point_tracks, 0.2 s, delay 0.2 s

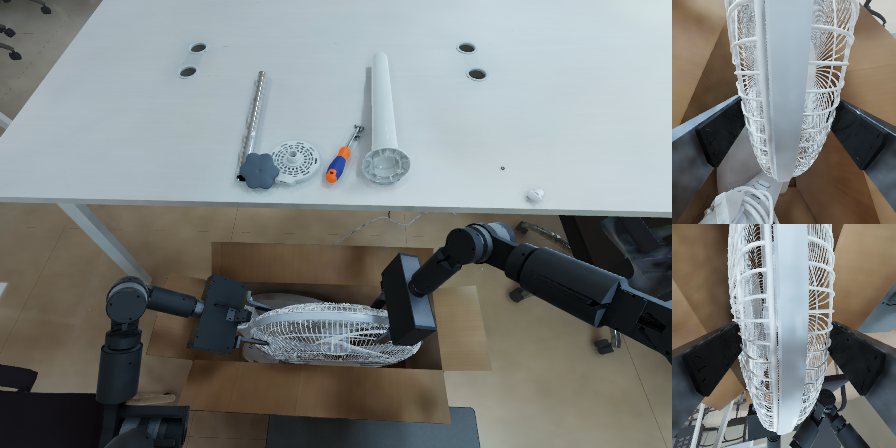R 96 218 729, -35 61 71, 6 77 -64, 70. L -169 244 791, 78 38 50, -9 86 -51, 70. Camera 1331, -1 -51 -86
0: (406.5, 297.9, 0.644)
1: (376.8, 303.6, 0.758)
2: (382.5, 342.8, 0.701)
10: (217.6, 313.8, 0.731)
11: (261.8, 345.4, 0.769)
12: (269.3, 307.4, 0.814)

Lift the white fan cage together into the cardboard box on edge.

0: (405.1, 298.4, 0.653)
1: (376.9, 310.7, 0.756)
2: (380.5, 335.2, 0.720)
10: (219.4, 315.2, 0.740)
11: (264.6, 338.3, 0.786)
12: (269.0, 316.2, 0.812)
